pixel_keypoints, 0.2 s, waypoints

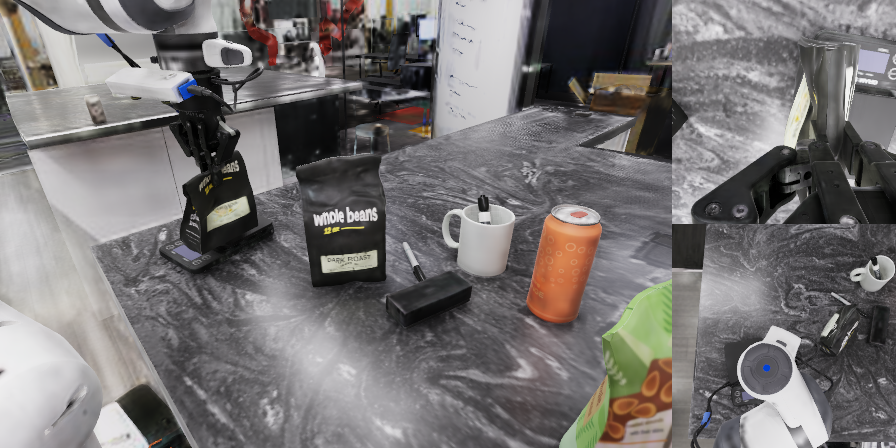R -207 -80 666, 2 87 49, -87 -23 44, 15. Camera 394, -4 -89 -46

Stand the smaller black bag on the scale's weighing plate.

R374310571388415571381412561
